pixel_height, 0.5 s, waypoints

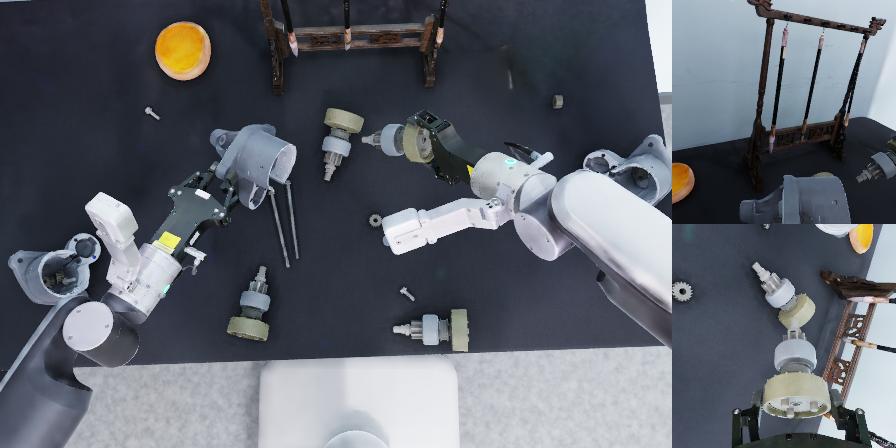R 95 721 234, -45 72 54, -35 -69 63, 63. L -187 715 188, 46 27 84, 89 -15 -44, 20. Camera 868, -4 99 16, 100 4 0

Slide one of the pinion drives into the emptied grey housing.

R381134183517481497459 L195171138484487477480
